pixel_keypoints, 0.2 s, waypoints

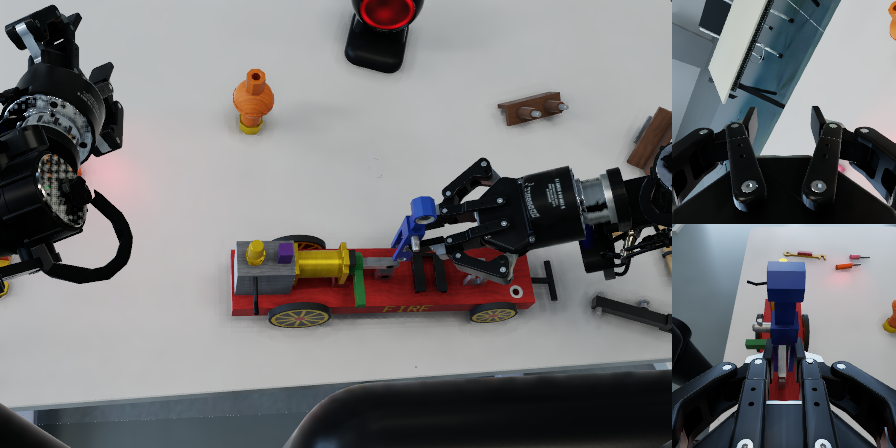R 89 13 816, -93 22 30, -8 -91 40, 21. L -240 -170 750, -6 -61 79, 37 72 58, 52. Camera 883, 16 -42 -89

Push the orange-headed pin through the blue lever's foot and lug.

R690495516579544520577518510 L225326500274285501230183498
